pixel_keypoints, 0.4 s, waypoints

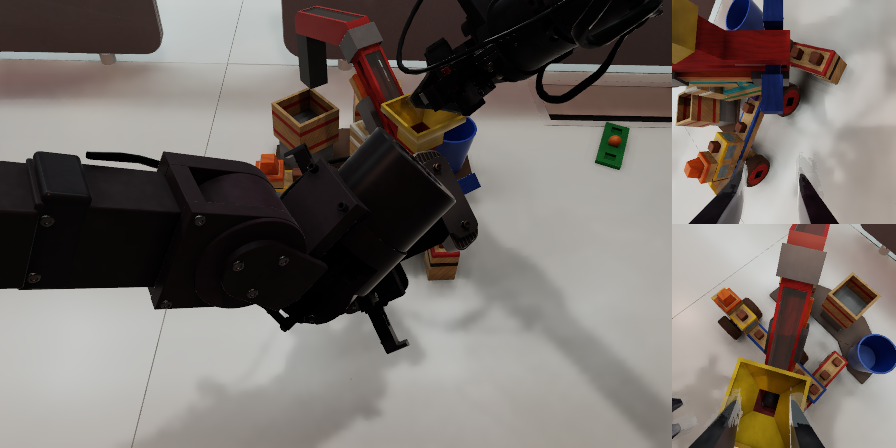R 87 -118 507, -48 20 85, 68 -53 51, 31. L 22 12 511, 21 -9 97, 42 91 -1, 33. Camera 533, 2 -68 -74

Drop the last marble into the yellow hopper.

R752165518625288522663258521 L495549500536557500513484500
